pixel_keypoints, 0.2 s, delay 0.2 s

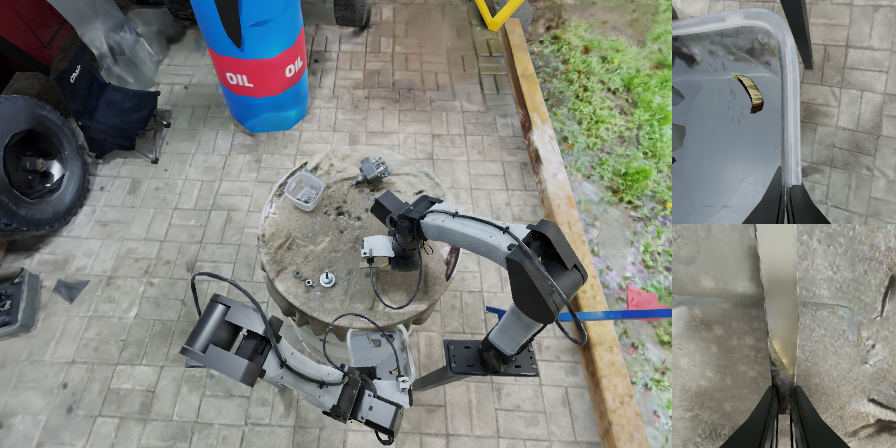R 157 100 905, -3 48 87, -1 -88 48, 11. L 93 378 824, 39 23 89, 8 95 -29, 2. Camera 891, -1 -48 -88

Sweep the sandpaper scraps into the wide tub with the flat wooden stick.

R565494546555533543555522537 L522755500540746501539735499
